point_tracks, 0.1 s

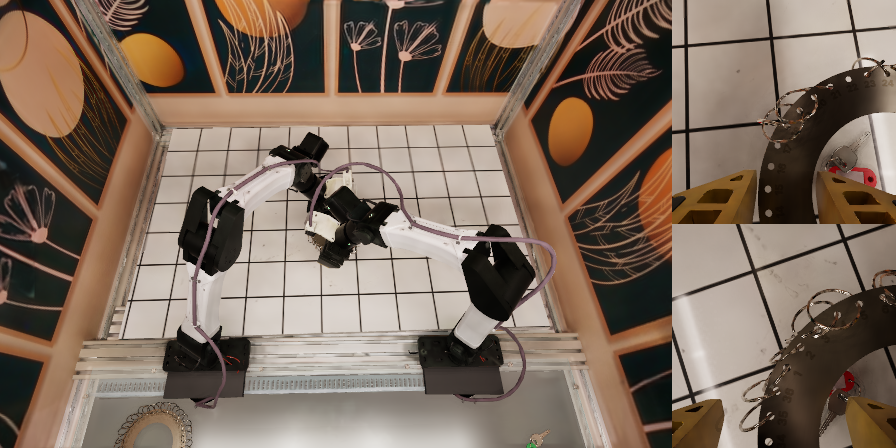R -22 58 938, -48 29 83, 29 -84 47, 59. L 6 -40 986, 57 44 69, -9 87 -48, 27. Camera 957, 2 -48 -88
0: (351.7, 234.1, 0.839)
1: (322.6, 260.7, 0.920)
2: (332.0, 233.7, 0.956)
10: (310.6, 186.0, 0.903)
11: (337.6, 216.7, 0.975)
12: (339.2, 201.6, 0.998)

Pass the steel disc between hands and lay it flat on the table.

0: (352.3, 235.0, 0.841)
1: (323.6, 261.4, 0.922)
2: (332.9, 234.7, 0.959)
10: (310.7, 186.0, 0.903)
11: (338.1, 212.2, 0.981)
12: (338.8, 205.9, 0.991)
